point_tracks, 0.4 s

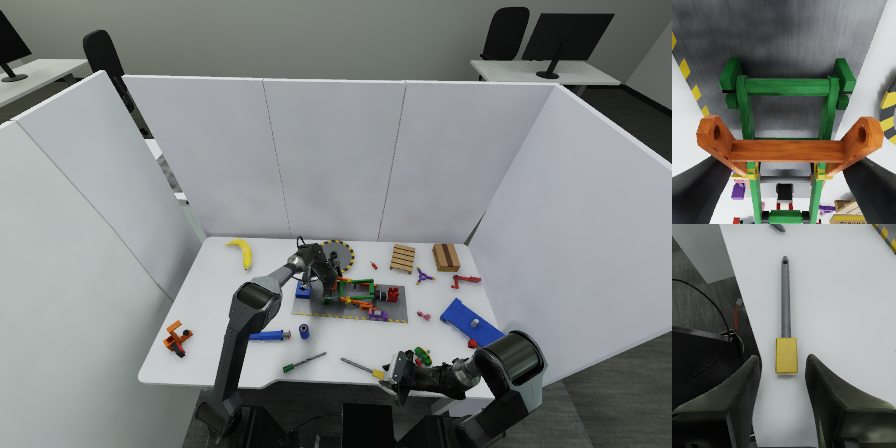R 149 460 822, -64 32 70, 37 -68 64, 36. L 8 230 990, 41 65 64, 9 -72 69, 89. Camera 944, 0 -68 -73
0: (418.6, 378.9, 0.738)
1: (382.6, 385.5, 0.804)
2: (387.3, 366.3, 0.840)
10: (323.7, 268.9, 0.914)
11: (339.3, 274.4, 1.028)
12: (336.8, 300.6, 0.953)

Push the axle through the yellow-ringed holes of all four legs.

0: (413.9, 377.7, 0.749)
1: (378.7, 383.3, 0.817)
2: (383.6, 364.7, 0.852)
10: (323.8, 269.0, 0.914)
11: (339.3, 275.8, 1.024)
12: (337.0, 299.0, 0.958)
